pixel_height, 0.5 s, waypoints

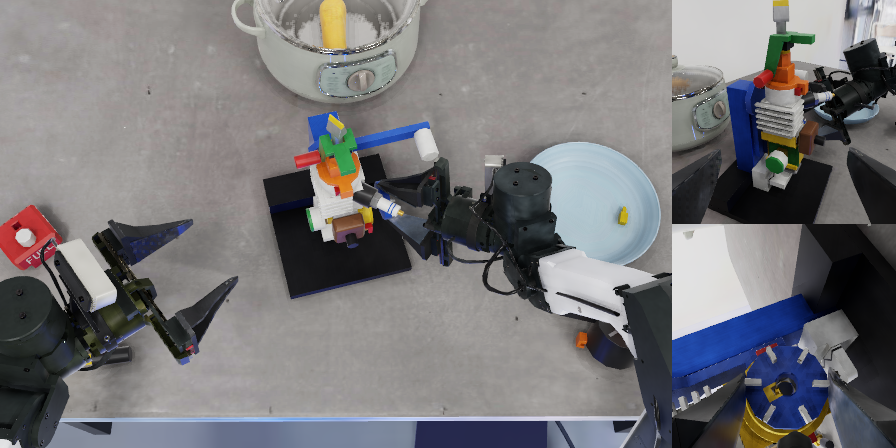R 67 781 383, -84 33 44, 14 90 -41, 49. L -136 657 259, 78 13 62, 62 -1 -78, 80. Camera 878, 0 91 41, 100 0 0

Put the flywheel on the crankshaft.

R382202097500500500458 L205256221500501500501
